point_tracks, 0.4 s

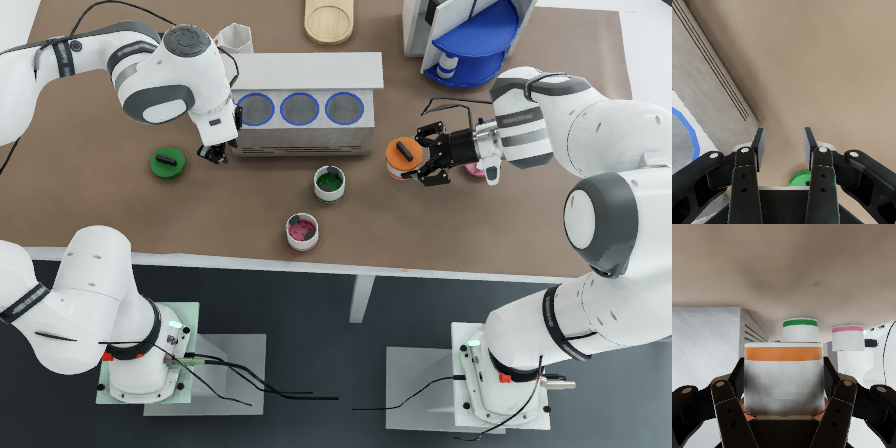R 150 -141 1149, -89 17 42, 0 93 -37, 70. L -236 -158 1115, -1 37 93, -44 83 -34, 40. Camera 1094, 1 -37 -93
0: (456.3, 149.1, 1.098)
1: (402.2, 143.7, 1.165)
2: (404.2, 179.3, 1.132)
10: (216.3, 120.4, 1.003)
11: (220.5, 162.2, 1.105)
12: (234.7, 140.6, 1.125)

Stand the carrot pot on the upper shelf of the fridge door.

0: (487.7, 115.2, 1.058)
1: (436.7, 102.4, 1.127)
2: (429.3, 120.3, 1.109)
10: (159.8, 119.9, 1.037)
11: (170.3, 161.0, 1.138)
12: (182.6, 139.2, 1.159)
